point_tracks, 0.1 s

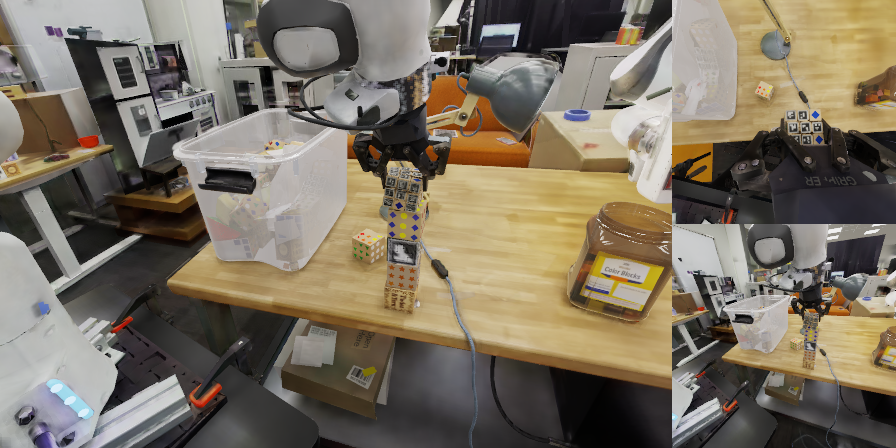R 114 -68 559, 23 56 80, 94 9 -34, 62. Camera 486, -5 -87 -49
0: (398.7, 125.5, 0.463)
1: (380.6, 181.7, 0.573)
2: (430.6, 184.2, 0.545)

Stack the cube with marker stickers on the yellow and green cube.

0: (402.6, 125.3, 0.464)
1: (395.7, 181.9, 0.567)
2: (421.5, 183.2, 0.552)
